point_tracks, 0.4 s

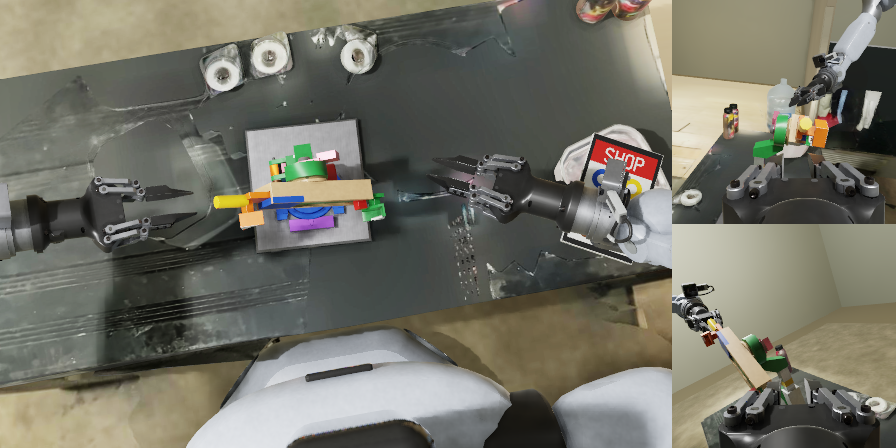R 137 -73 1167, -94 -28 22, 35 -82 46, 27. L -191 -25 1104, 94 -13 32, 23 93 -28, 27. Camera 1500, 0 -16 -99
0: (525.1, 193.7, 1.141)
1: (432.3, 183.4, 1.157)
2: (442.6, 156.0, 1.178)
10: (89.0, 216.4, 1.066)
11: (189.4, 221.5, 1.097)
12: (182.8, 187.2, 1.110)

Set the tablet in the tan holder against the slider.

0: (547.3, 216.9, 1.185)
1: (459.9, 195.5, 1.193)
2: (470.8, 172.6, 1.219)
10: (78.8, 213.8, 1.039)
11: (181.5, 221.5, 1.073)
12: (176.1, 184.9, 1.081)
